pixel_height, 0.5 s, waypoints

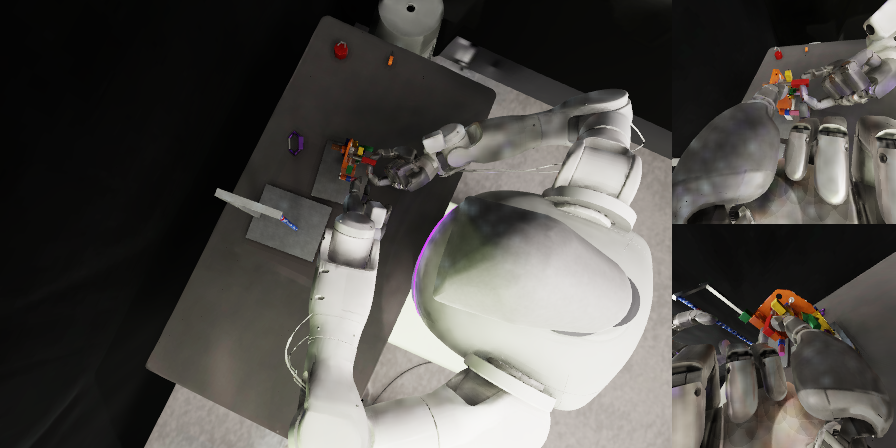R 88 908 242, -94 -26 24, 24 2 97, 11, tips -48 -78 195, -45 -94 194, -29 -70 100, -9 -76 95, 8 -85 85. L 67 857 176, 18 25 95, 48 83 -30, 30, tips -46 77 194, -44 114 194, -23 78 97, -4 79 90, 17 85 83. Camera 1089, 0 100 9, 100 0 0

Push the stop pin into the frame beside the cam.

R368161181500500500489t500500500 L364184232500500500502t500500500i500500500m500500500
